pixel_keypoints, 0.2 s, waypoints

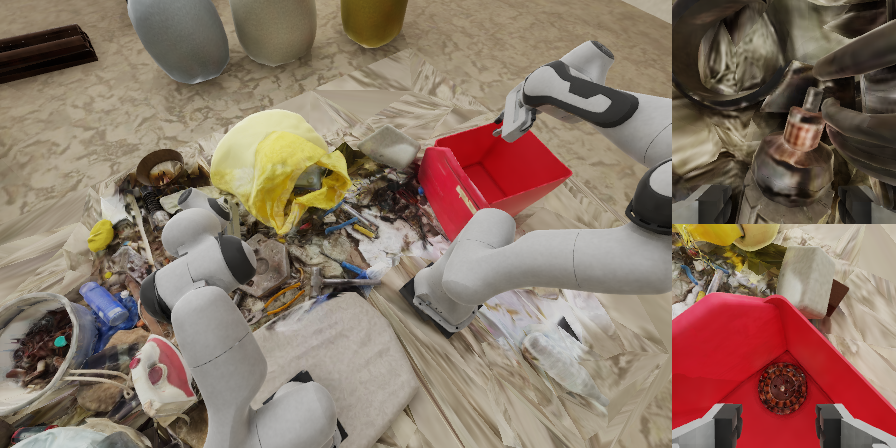R 526 -318 881, -33 31 89, 34 -84 42, 43. L -386 27 1119, 39 42 82, -27 -80 53, 60. Camera 1051, 0 -44 -90

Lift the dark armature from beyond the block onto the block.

R697315500660363502661346497 L386491501406496504408523499
